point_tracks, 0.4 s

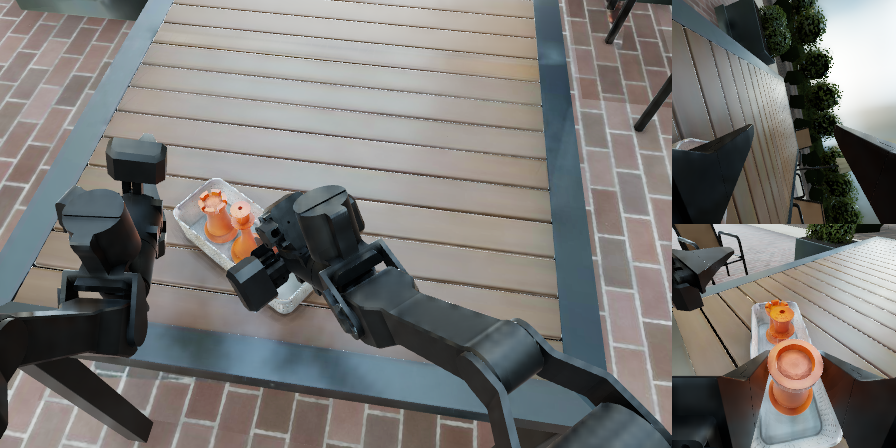R -86 14 718, -57 -26 78, 75 -55 36, 38. L -244 -79 688, -9 -76 64, 24 -64 -73, 74. Camera 728, 0 -55 -83
0: (320.9, 263.0, 0.624)
1: (255.8, 246.6, 0.707)
2: (289.5, 222.9, 0.728)
10: (133.9, 234.7, 0.611)
11: (148.0, 135.9, 0.654)
12: (149.3, 188.5, 0.722)

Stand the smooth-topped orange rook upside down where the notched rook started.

0: (321.0, 258.6, 0.617)
1: (258.7, 239.7, 0.702)
2: (285.6, 221.0, 0.718)
10: (135.6, 239.6, 0.611)
11: (142.6, 136.3, 0.645)
12: (152.7, 190.0, 0.722)
